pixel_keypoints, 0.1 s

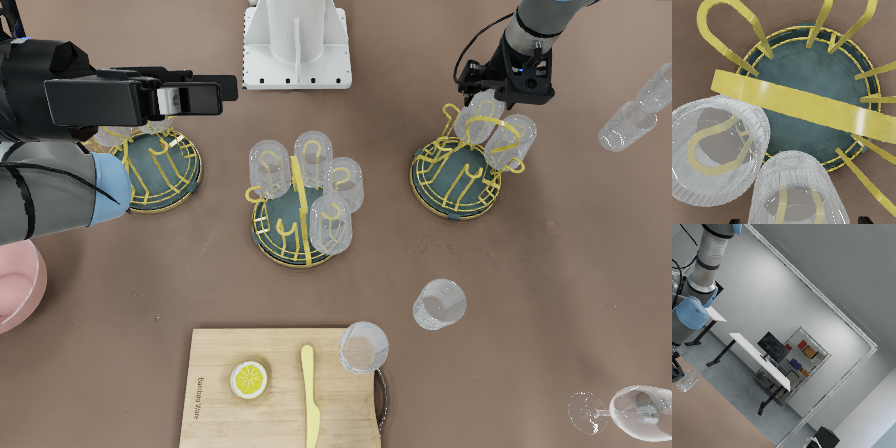R -83 -104 343, 100 -2 9, 9 39 -92, 88. L 294 -233 838, -4 33 94, -100 -9 -1, 79. Camera 815, 7 -41 -91

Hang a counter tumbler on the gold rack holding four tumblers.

R239303500404295500386317500 L683245472631307476680314476
